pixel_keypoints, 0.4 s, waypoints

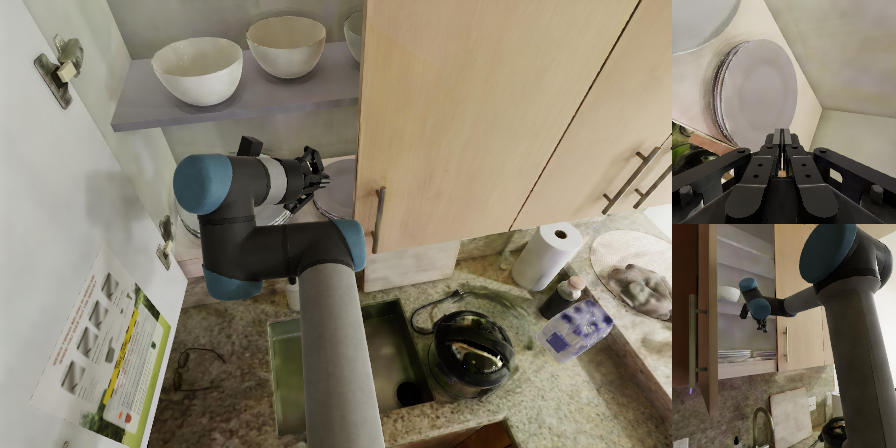R -29 -84 704, 50 -11 86, 36 -87 -33, 1. Camera 1455, 0 -65 -76

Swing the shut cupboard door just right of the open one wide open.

R460438529494442524497432526
